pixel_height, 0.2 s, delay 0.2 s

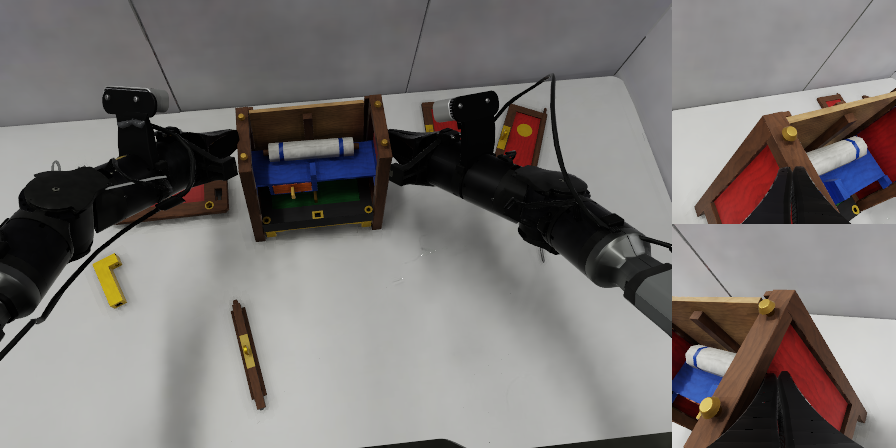R 75 555 337, -67 41 62, 74 45 51, 0. L -129 531 323, 55 50 67, 83 -42 -37, 0. Camera 760, 0 93 37, 100 -1 0

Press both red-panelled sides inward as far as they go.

R390130220504501502501 L227139228500498500500
